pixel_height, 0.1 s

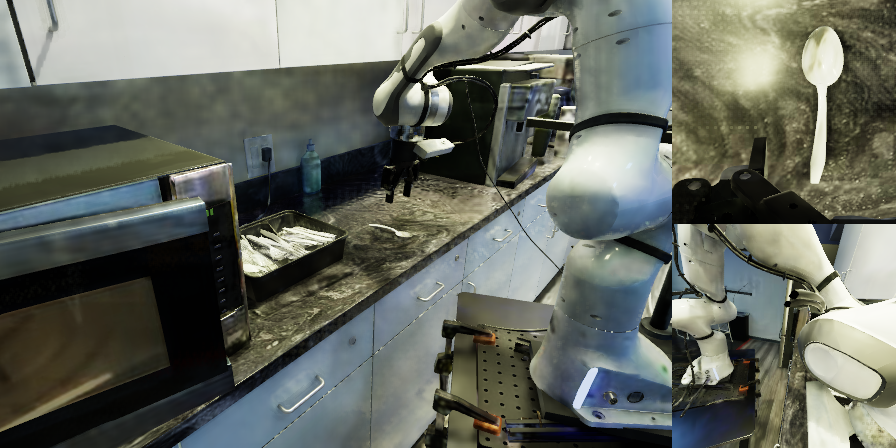R 168 402 1080, -8 100 0, -68 -6 -73, 80. Camera 509, 0 40 92, 100 1 0

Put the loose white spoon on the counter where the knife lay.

R397199107501500500501
